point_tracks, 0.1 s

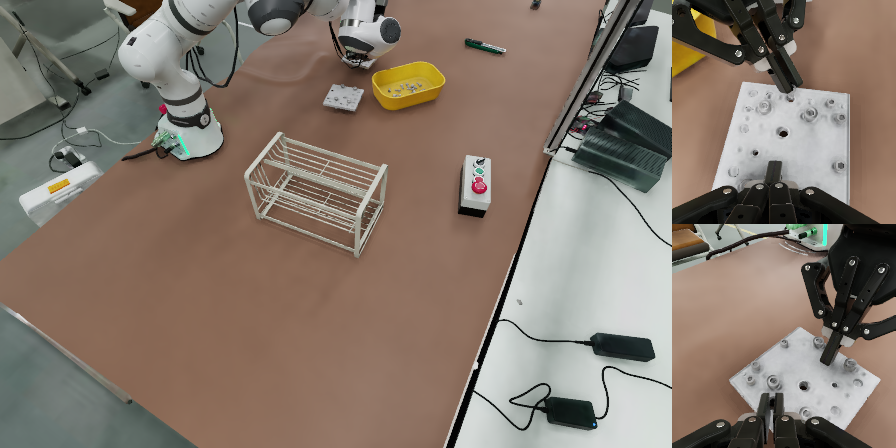R 81 -627 1453, -22 -21 95, 96 -23 17, 8. L 122 -687 1508, -19 90 39, -93 -29 23, 0. Camera 869, -1 -59 -81
0: (367.2, 49.7, 1.339)
1: (354.1, 57.4, 1.451)
2: (361.3, 56.3, 1.456)
10: (374.3, 13.3, 1.462)
11: (364.8, 47.1, 1.511)
12: (369.7, 48.1, 1.506)

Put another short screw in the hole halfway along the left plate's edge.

0: (367.1, 49.9, 1.341)
1: (355.0, 57.5, 1.454)
2: (360.2, 56.7, 1.457)
10: (374.2, 14.1, 1.468)
11: (364.7, 47.7, 1.519)
12: (369.5, 48.7, 1.514)
